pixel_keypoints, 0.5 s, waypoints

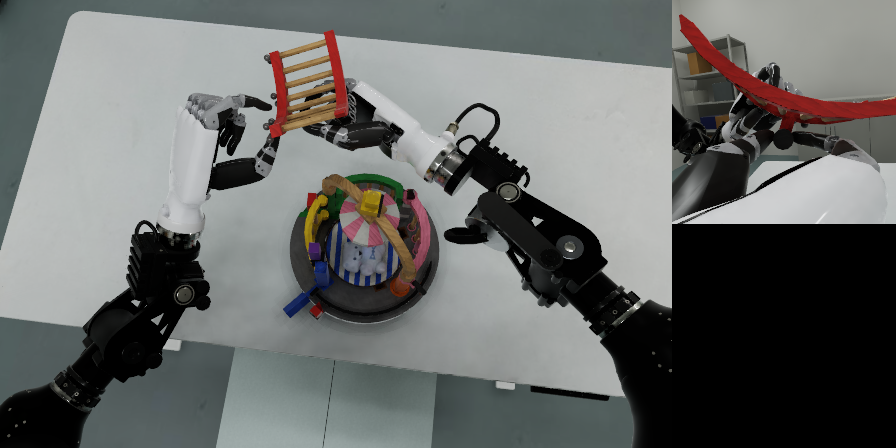R -39 -130 610, -95 3 -32, -16 -91 38, 14, tips -25 138 199, -32 171 214, -39 127 163, -60 130 156, -82 134 150. L -73 -116 575, 94 -34 -3, -28 -75 -60, 25, tips 28 116 189, 30 177 200, 37 127 148, 58 132 142, 80 136 135. Camera 773, -1 -29 -96

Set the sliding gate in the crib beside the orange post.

R558345500469350505467330496m500500500l500500500 L272427420361326405386394407t500499500i500501500m500500500
